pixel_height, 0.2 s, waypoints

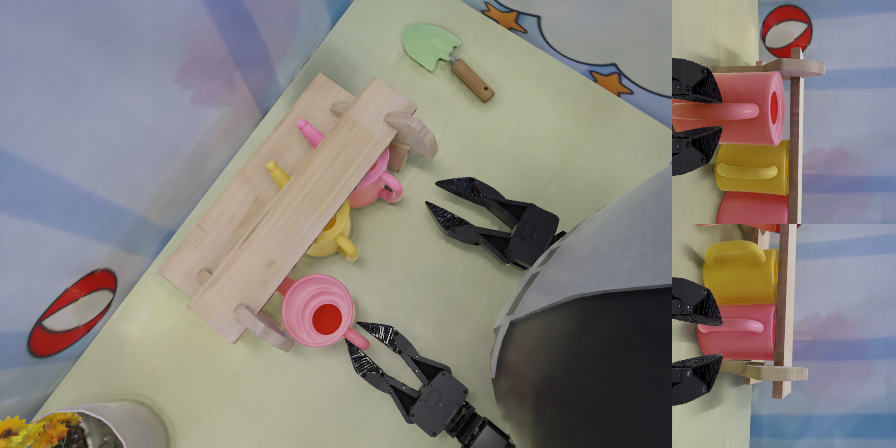R 148 681 165, -87 12 48, 48 -1 88, 29. L 31 700 -34, -77 9 63, 63 -1 77, 22. Camera 764, 0 98 18, 100 0 0

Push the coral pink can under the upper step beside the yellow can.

R438196083499499500501 L345328065500498500501
